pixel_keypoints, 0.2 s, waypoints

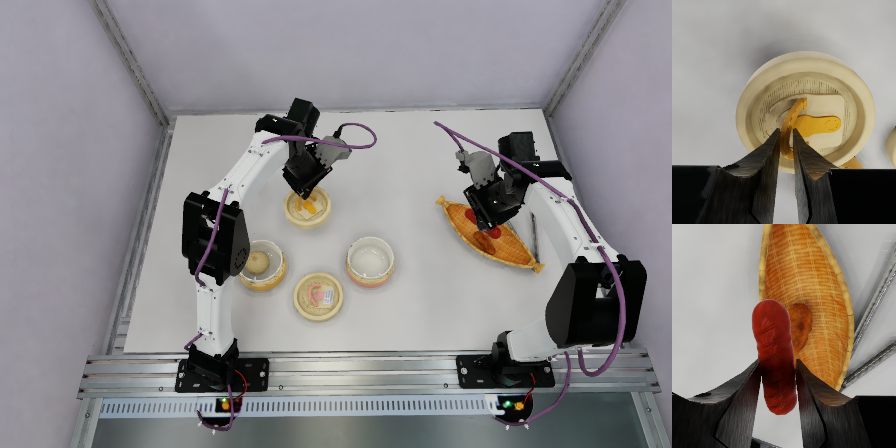R 335 -6 962, -16 18 97, 85 -48 23, 27. L -73 -75 1029, 29 32 90, 54 72 -43, 9. Camera 968, -2 -49 -87

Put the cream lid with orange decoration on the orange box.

R638486484611516485621508481 L426444442452479450447470447
